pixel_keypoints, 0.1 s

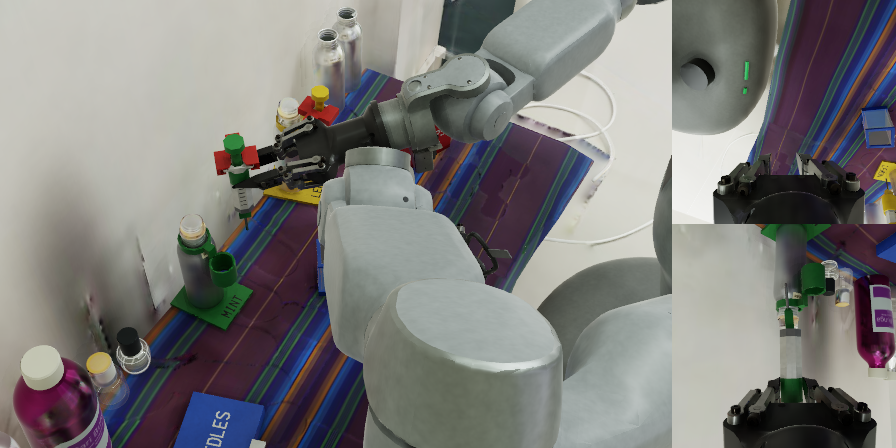R -118 -59 1093, -95 30 9, 20 80 -57, 25. L 129 35 1048, 33 14 93, -94 -2 33, 29. Camera 1068, 0 -62 -78

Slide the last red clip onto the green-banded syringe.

R487395493394431483397449496 L584525500586541501630544499
